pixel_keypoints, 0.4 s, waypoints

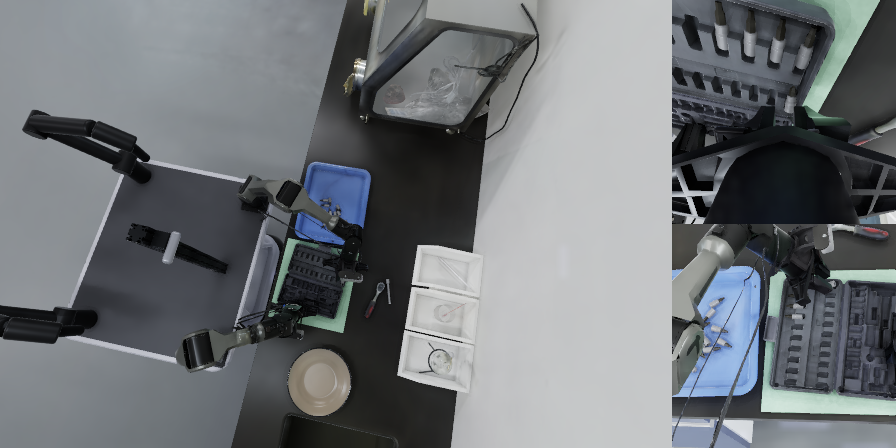R -142 296 1272, 9 -8 99, 99 13 -8, 0. L 23 200 1277, -18 72 67, 98 13 12, 17. Camera 1337, 1 -26 -97

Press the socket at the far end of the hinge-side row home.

R455633509460617508465618508 L512548500507583492500582492
